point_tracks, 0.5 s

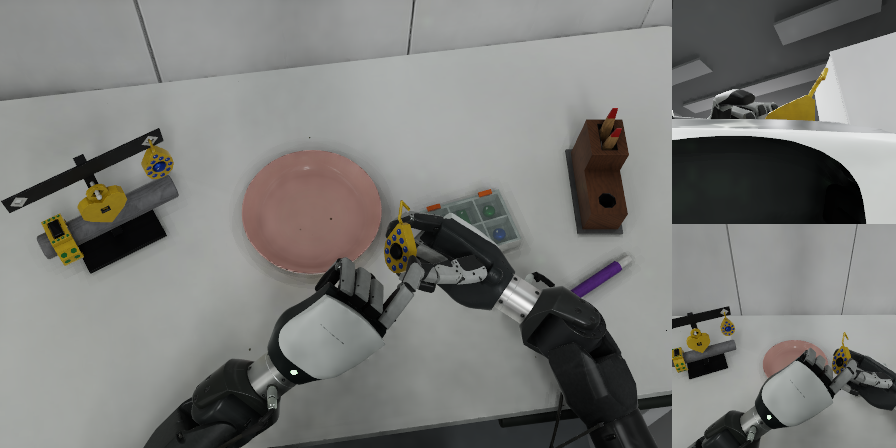R 80 31 970, -57 -14 -81, -48 -75 46, 41, tips -61 121 175, -55 185 167, -41 122 106, -58 127 97, -85 124 93. L 59 57 945, 45 -63 64, 64 -28 -72, 62, tips -4 111 189, -5 194 181, 5 124 115, 23 129 113, 45 130 116. Camera 1093, 0 -46 -89
0: (452.0, 261.6, 1.068)
1: (418.7, 271.6, 0.956)
2: (391.5, 231.1, 0.984)
3: (-0.061, 0.121, 0.175)
4: (-0.055, 0.185, 0.167)
5: (-0.041, 0.122, 0.106)
6: (-0.058, 0.127, 0.097)
7: (-0.085, 0.124, 0.093)
10: (341.8, 351.3, 0.868)
11: (414.2, 265.7, 0.916)
12: (364.5, 282.9, 0.975)
13: (-0.004, 0.111, 0.189)
14: (-0.005, 0.194, 0.181)
15: (0.005, 0.124, 0.115)
16: (0.023, 0.129, 0.113)
17: (0.045, 0.130, 0.116)

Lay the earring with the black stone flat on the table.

0: (443.3, 264.1, 1.072)
1: (408.8, 261.2, 0.963)
2: (390.0, 233.7, 0.984)
10: (341.8, 351.1, 0.868)
11: (416.2, 264.8, 0.913)
12: (362.7, 283.4, 0.977)
